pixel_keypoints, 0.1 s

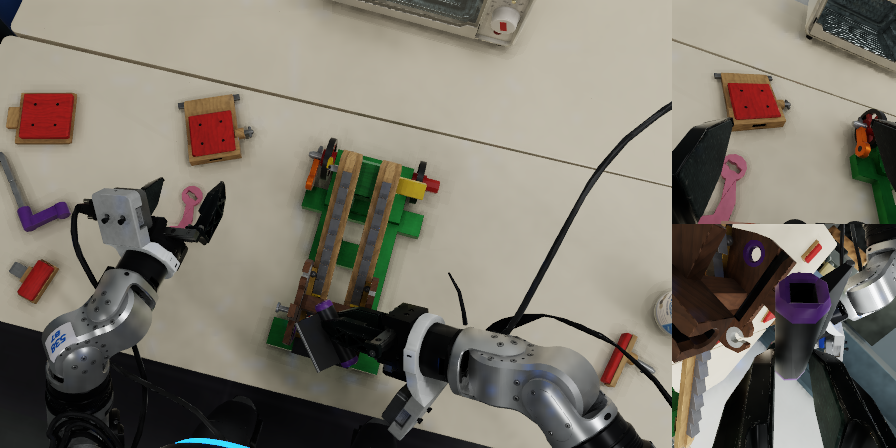R 2 98 638, -82 -15 55, -57 26 -78, 18. L -169 -41 730, 30 -79 53, 91 8 -40, 81. Camera 808, 0 -26 -97

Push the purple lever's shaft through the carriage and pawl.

R599698491497655487486669509 L289578510367446524288451511
